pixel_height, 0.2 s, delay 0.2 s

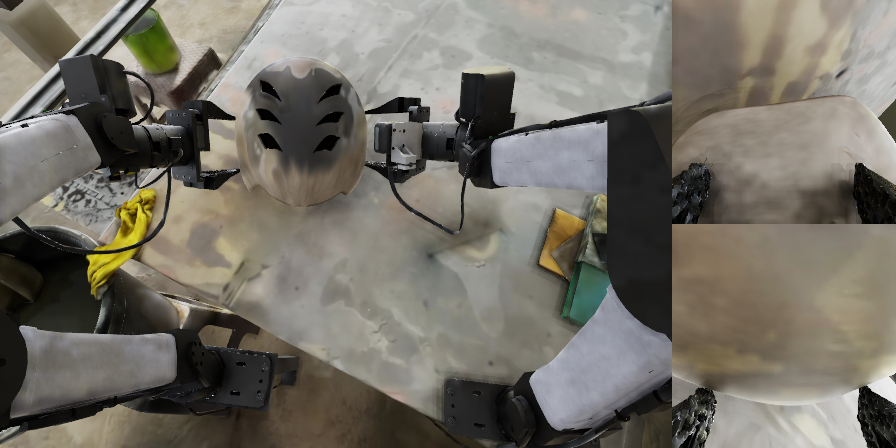R 31 470 340, -87 35 34, 3 -66 75, 82. L -202 453 324, 53 70 48, 6 -60 80, 82. Camera 552, -6 93 37, 100 6 0

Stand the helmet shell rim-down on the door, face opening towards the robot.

R359137097466485512501 L249136105464506484499
